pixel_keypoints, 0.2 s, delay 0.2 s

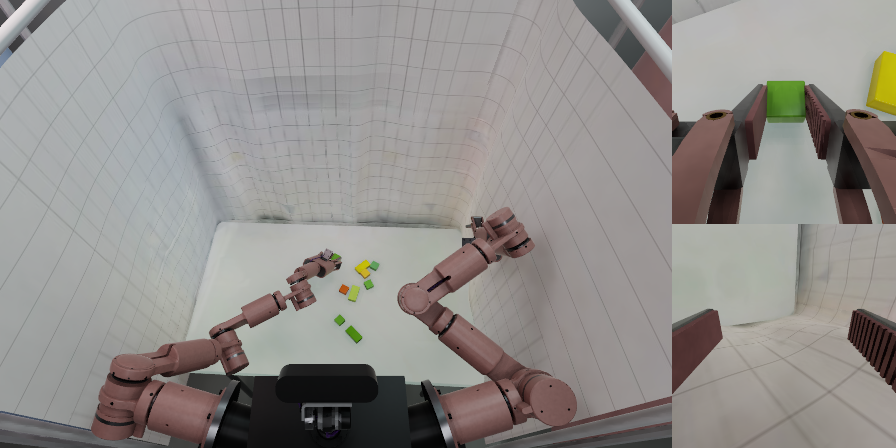R 400 52 1171, -1 0 100, 1 -100 0, 81. L -4 130 1471, 36 -10 93, 86 42 -29, 27. Camera 1340, -1 -55 -83

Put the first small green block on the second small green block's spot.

R647529500631551500632501500 L480556516495549518487544514
